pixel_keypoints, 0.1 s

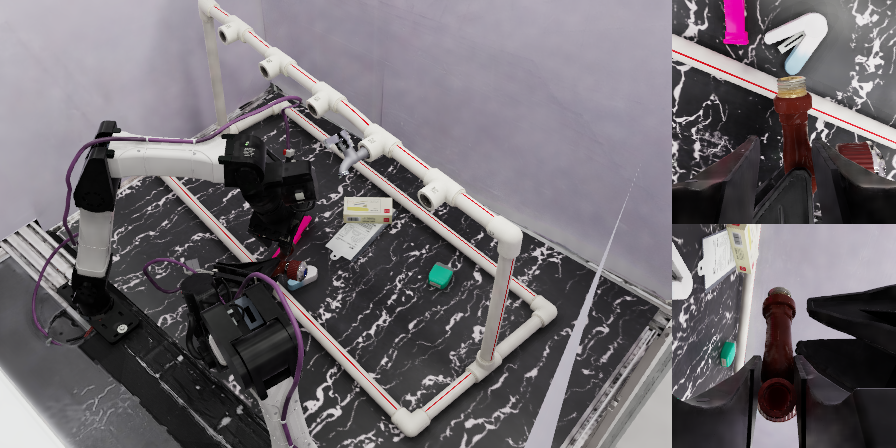R -123 82 1300, 35 -59 73, -5 -79 -61, 23. L -108 37 1305, 19 34 92, 91 29 -29, 38. Camera 1155, -1 -67 -75

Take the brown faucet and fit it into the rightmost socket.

R409630494438571488437560499 L398483486440523480417512485
